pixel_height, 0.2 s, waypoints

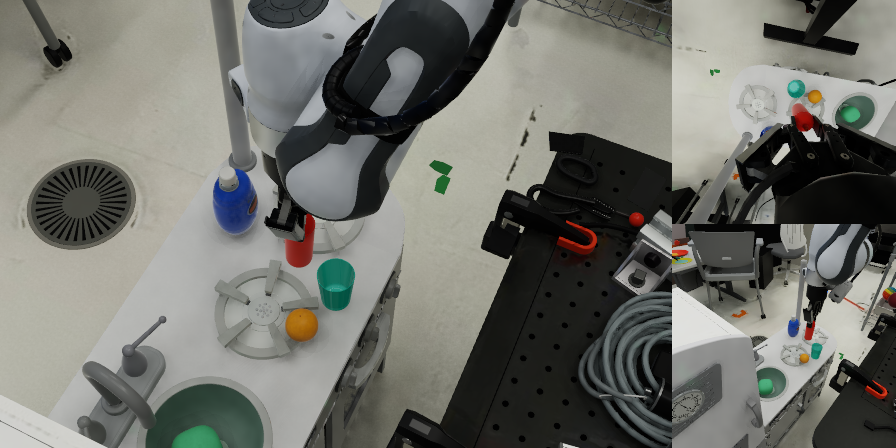R -42 895 556, -2 100 -2, -26 -2 -96, 35. Camera 1072, 0 85 52, 100 0 0

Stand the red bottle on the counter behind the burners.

R275214168502530498466
